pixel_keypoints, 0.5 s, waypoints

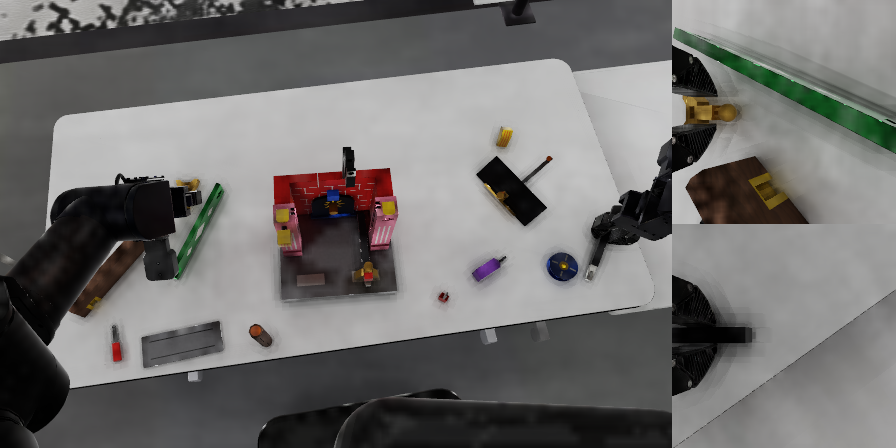R 547 20 962, 5 27 96, 89 43 -17, 14. L -312 -54 981, -3 -13 99, -100 6 -3, 24. Camera 925, 0 -36 -93

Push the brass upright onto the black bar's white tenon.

R801489500763511499773518501 L333470509346462508356461508
